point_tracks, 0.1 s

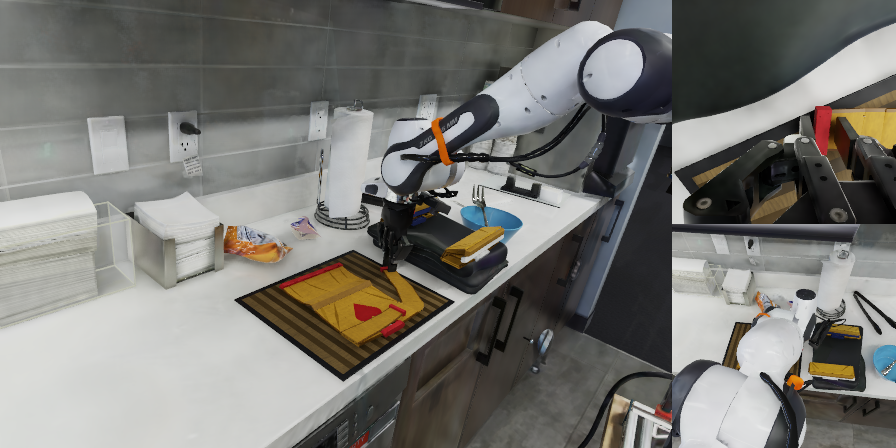R 128 96 1092, -9 92 39, 36 40 -84, 22. Camera 538, 11 -91 -41
0: (396.9, 218.0, 1.045)
1: (385.7, 260.2, 1.110)
2: (393.9, 268.6, 1.075)

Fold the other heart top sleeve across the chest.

0: (395.9, 219.5, 1.047)
1: (386.4, 263.3, 1.104)
2: (390.1, 267.4, 1.087)
